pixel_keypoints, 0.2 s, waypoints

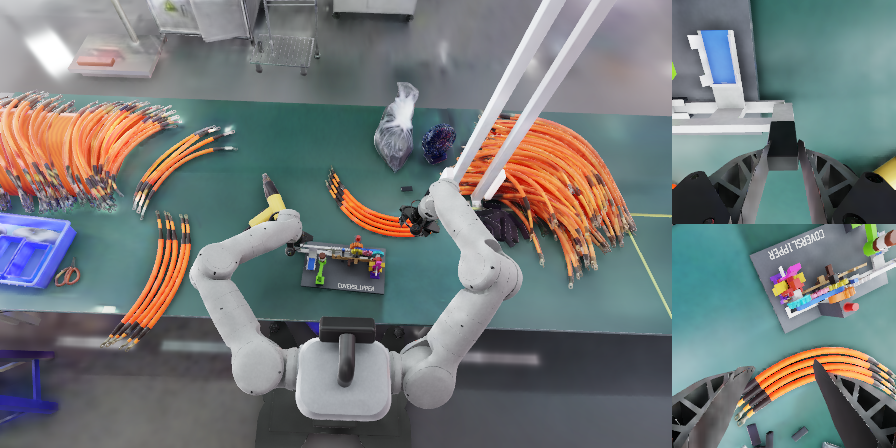R 262 23 1279, -21 40 89, -84 -54 5, 58. L -160 72 1438, 1 24 97, -99 -10 3, 25. Camera 1395, 1 -48 -88

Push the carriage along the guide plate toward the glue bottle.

R586489500582519500562500500 L455517500455525500462527500
